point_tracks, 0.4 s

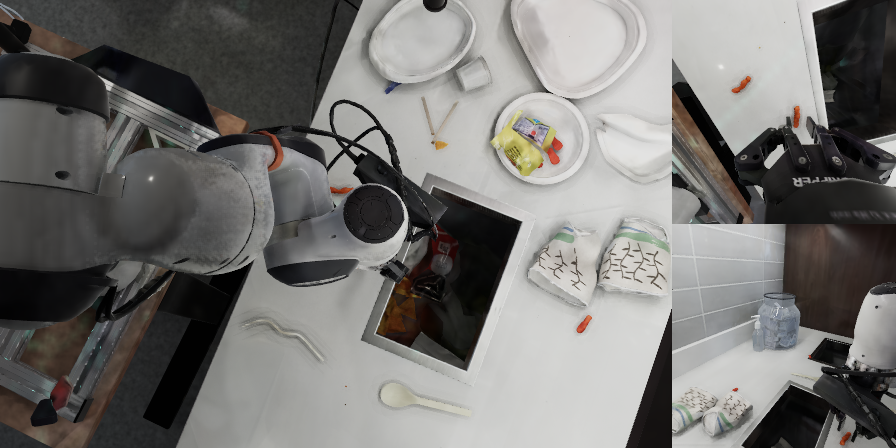R 46 49 1248, 1 18 98, 78 61 -12, 33. Camera 1271, 0 -16 -99
0: (368.1, 244.0, 1.130)
1: (352.3, 245.3, 1.252)
2: (379.1, 266.3, 1.245)

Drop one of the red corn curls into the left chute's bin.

0: (370.2, 244.2, 1.148)
1: (354.2, 244.4, 1.269)
2: (380.3, 265.2, 1.264)
